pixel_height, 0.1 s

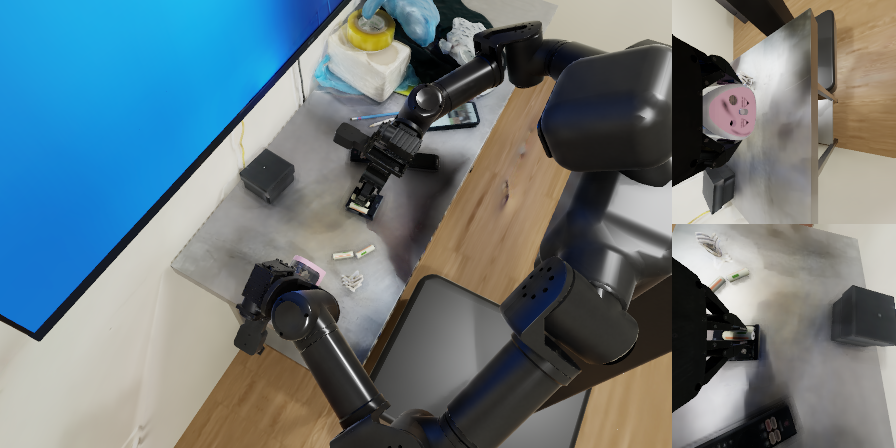R 65 1019 653, -31 95 -9, 43 22 88, 14. L -75 969 407, 26 86 44, -86 1 50, 77. Camera 1059, 0 87 50, 100 0 0

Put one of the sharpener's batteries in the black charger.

R364200038498499496486 L301283090500500500486
